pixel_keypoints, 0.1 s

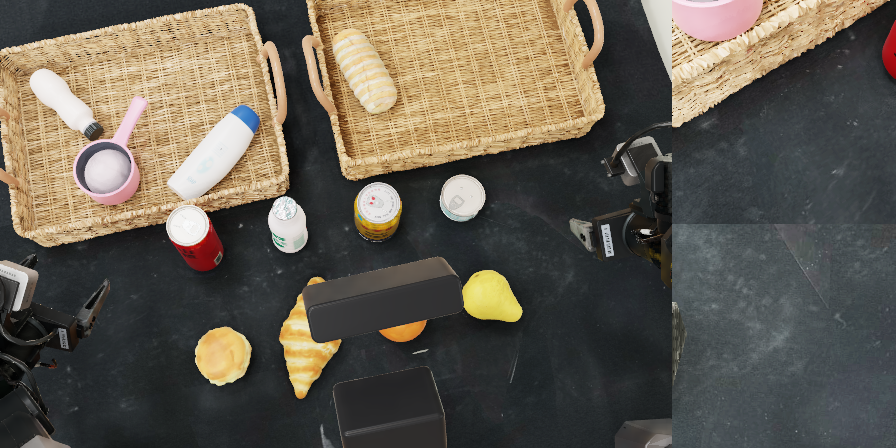R 337 -9 1015, -13 -22 97, 96 -26 8, 93. L -322 64 995, 30 -66 69, 94 31 -12, 93. Camera 1142, 0 -28 -96

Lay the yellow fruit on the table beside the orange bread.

done
